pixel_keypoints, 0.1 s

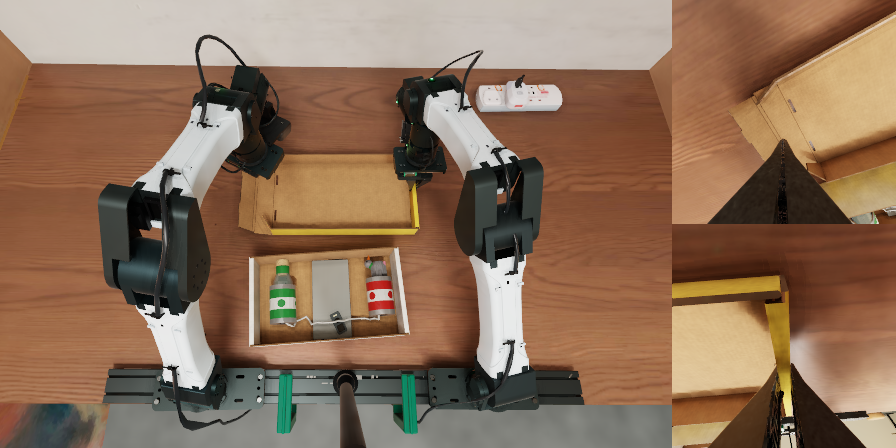R 172 -86 833, 2 54 84, 100 -1 -1, 9. L -156 -114 783, 2 22 98, 89 44 -12, 0. Camera 790, 1 -32 -95

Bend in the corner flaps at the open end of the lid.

R585393522574450517582449516 L411362526430399524421395523
